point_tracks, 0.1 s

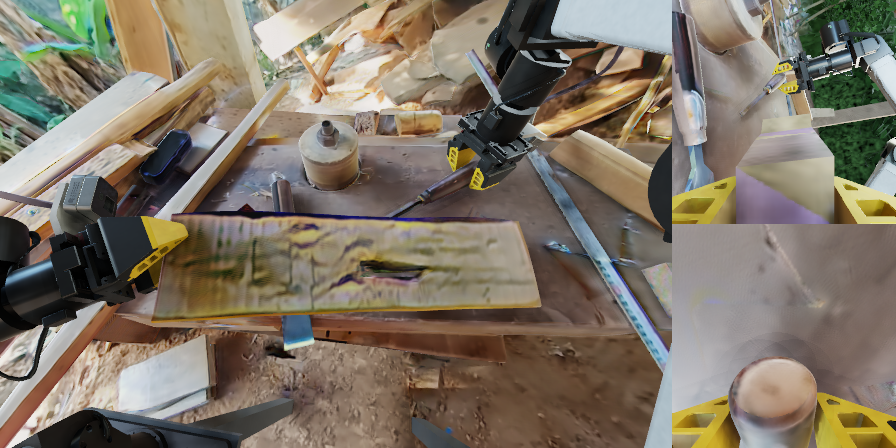R 227 -85 464, -6 57 82, 44 75 -49, 33. L -174 18 302, 85 -38 36, 22 -36 -91, 40. Camera 404, -6 -49 -87
0: (509.2, 110.6, 0.366)
1: (457.8, 164.5, 0.478)
2: (479.0, 185.1, 0.451)
10: (48.1, 290.9, 0.259)
11: (171.7, 231.4, 0.275)
12: (187.8, 247.6, 0.329)

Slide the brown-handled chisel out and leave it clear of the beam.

0: (530.6, 106.2, 0.366)
1: (479.5, 164.7, 0.471)
2: (485.2, 173.2, 0.461)
10: (46.7, 289.3, 0.258)
11: (175.9, 235.2, 0.290)
12: (181.9, 240.7, 0.309)
